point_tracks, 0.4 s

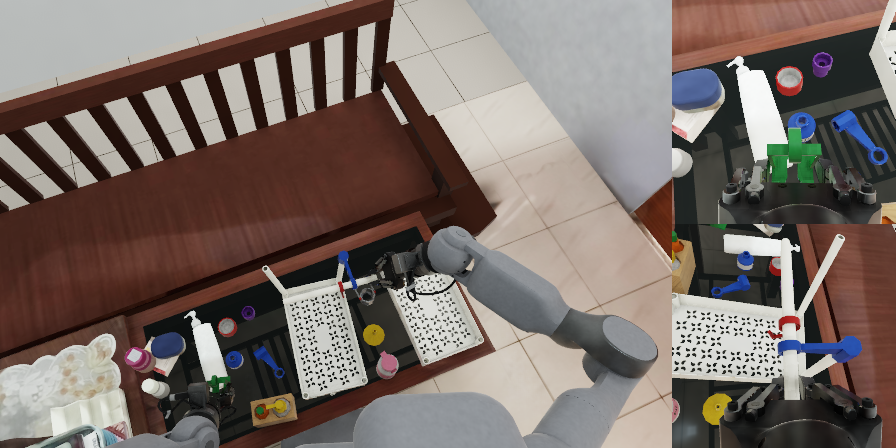R 85 144 1250, -54 30 79, -25 -95 19, 15. L -309 427 1277, -6 -6 100, 99 -10 5, 48. Camera 1461, -1 -44 -90
0: (398.1, 269.1, 1.155)
1: (370.5, 286.3, 1.246)
2: (366.8, 273.0, 1.253)
10: (210.5, 404.7, 1.157)
11: (232.4, 383.7, 1.279)
12: (206.7, 386.6, 1.275)

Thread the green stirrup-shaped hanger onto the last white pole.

0: (398.1, 269.0, 1.155)
1: (369.7, 283.4, 1.248)
2: (367.7, 275.9, 1.252)
10: (230.5, 380.3, 1.146)
11: (241.1, 361.2, 1.266)
12: (232.5, 362.8, 1.265)
